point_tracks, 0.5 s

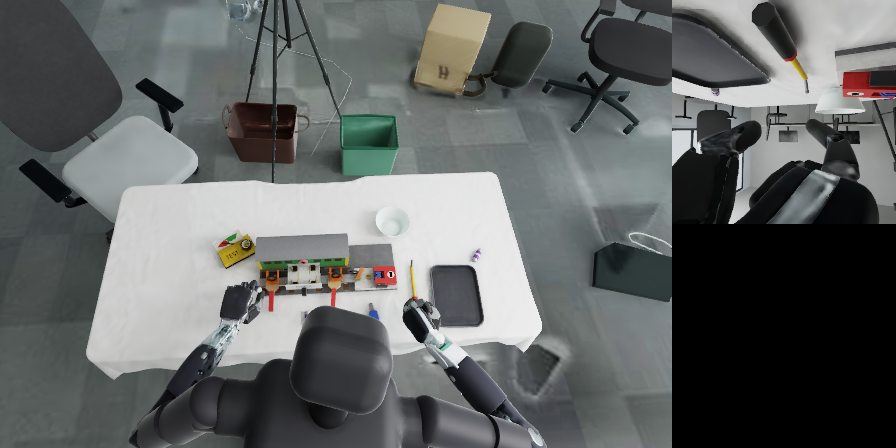R 245 234 1118, 25 -53 81, -96 -27 12, 40, tips 17 11 127, 21 79 147, 6 39 86, -11 34 83, -29 33 81. L -228 189 1121, 20 -30 93, -16 -95 -27, 17, tips -35 14 128, -32 65 144, -11 34 85, 6 36 82, 22 39 80. Camera 1197, 2 -46 -89
0: (416.2, 335.1, 1.021)
1: (429.7, 306.8, 1.114)
2: (409.6, 300.8, 1.122)
3: (0.017, 0.011, 0.127)
4: (0.021, 0.079, 0.147)
5: (0.006, 0.039, 0.086)
6: (-0.011, 0.034, 0.083)
7: (-0.029, 0.033, 0.081)
10: (240.7, 309.1, 1.009)
11: (257.0, 282.7, 1.116)
12: (259.7, 293.9, 1.126)
13: (-0.035, 0.014, 0.128)
14: (-0.032, 0.065, 0.144)
15: (-0.011, 0.034, 0.085)
16: (0.006, 0.036, 0.082)
17: (0.022, 0.039, 0.080)

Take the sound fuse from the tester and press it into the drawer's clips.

0: (416.2, 335.1, 1.021)
1: (430.4, 307.0, 1.114)
2: (408.8, 300.5, 1.122)
10: (249.0, 305.2, 1.004)
11: (265.9, 284.2, 1.116)
12: (264.7, 290.3, 1.122)
